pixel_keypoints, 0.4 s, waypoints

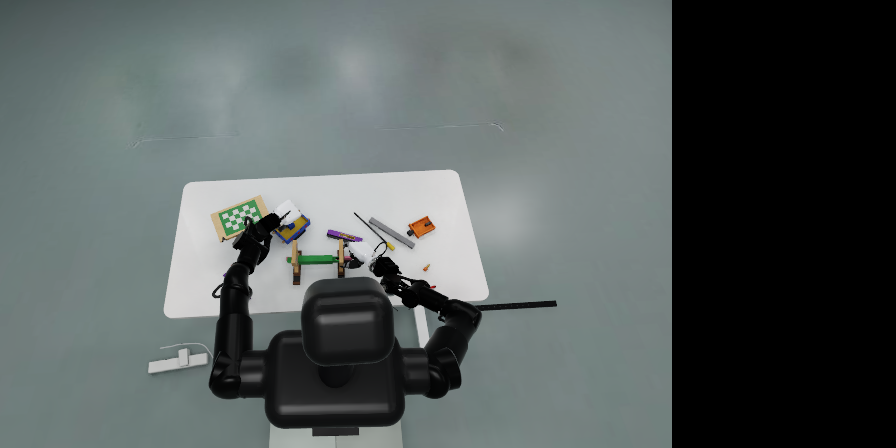R 19 130 1345, -87 25 44, -2 -88 47, 43, tips -45 117 186, -46 179 203, -49 123 148, -68 130 138, -88 137 128. L -181 -1 1431, 0 46 89, 69 -64 33, 22, tips 36 112 189, 39 172 200, 43 125 148, 65 130 140, 85 134 133. Camera 1309, 0 -47 -88

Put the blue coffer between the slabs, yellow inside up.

R535542500505556507505549493t500500500i500500500 L451478501456497498452503503
